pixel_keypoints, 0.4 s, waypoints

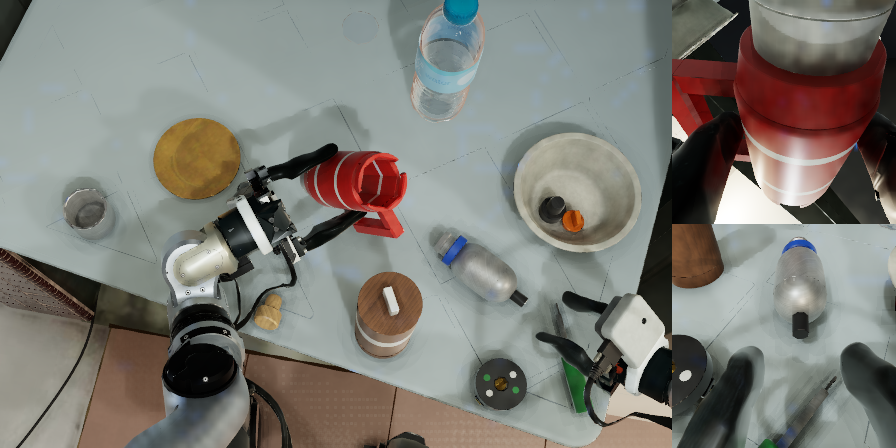R 231 99 897, -71 -40 58, 62 -75 25, 37. L 5 -42 879, 88 -47 8, -42 -85 -32, 59. Camera 937, 0 -30 -95

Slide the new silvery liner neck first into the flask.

R829729500707671501736614499 L404519495496395494523479491
